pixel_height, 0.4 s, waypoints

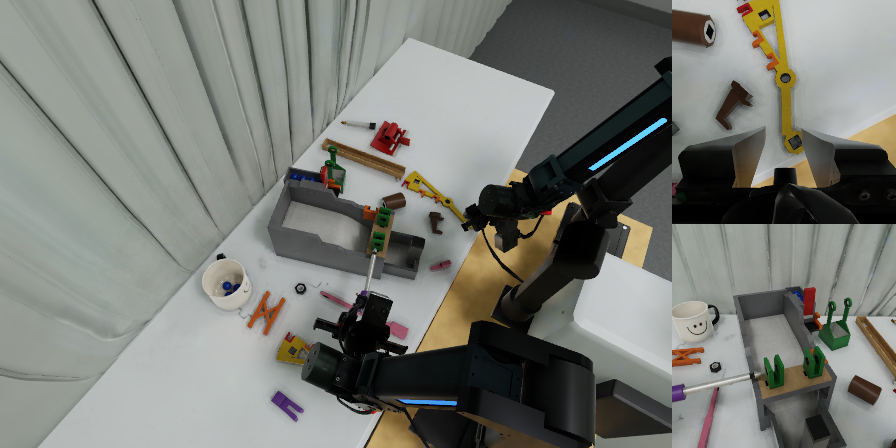R 322 813 521, -28 85 45, 86 2 51, 35. L 41 754 258, 9 49 87, -94 -26 24, 20. Camera 874, -1 86 52, 100 1 0

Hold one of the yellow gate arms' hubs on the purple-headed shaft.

R475214056498498496499 L362309120500500500480
